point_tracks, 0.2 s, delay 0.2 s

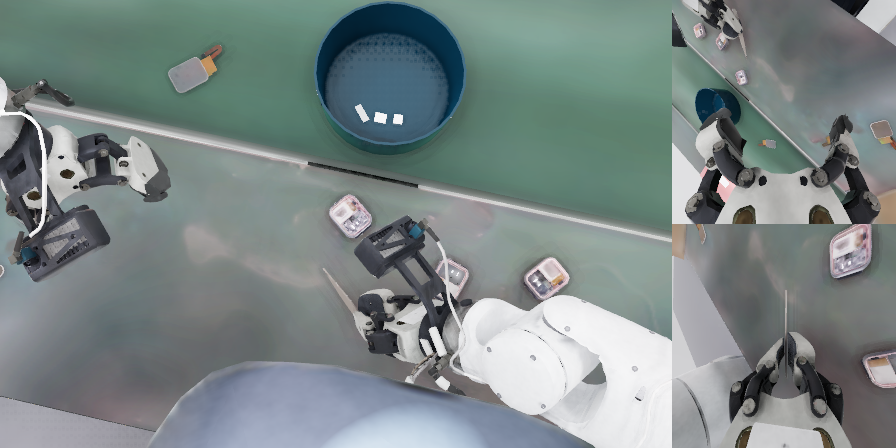R 28 105 934, -67 -5 74, 70 -38 60, 4. L -217 -8 821, 48 46 74, -84 49 24, 120. Camera 983, 0 -20 -98
0: (443.3, 334.1, 0.845)
1: (354.0, 322.9, 0.927)
2: (368.6, 313.3, 0.941)
10: (21.7, 151.9, 0.732)
11: (61.2, 250.6, 0.838)
12: (171.1, 179.9, 0.804)

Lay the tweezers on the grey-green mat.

0: (433.2, 344.5, 0.848)
1: (352.8, 333.7, 0.939)
2: (365.0, 324.0, 0.949)
10: (22.0, 151.8, 0.732)
11: (60.9, 250.8, 0.837)
12: (171.5, 179.8, 0.805)
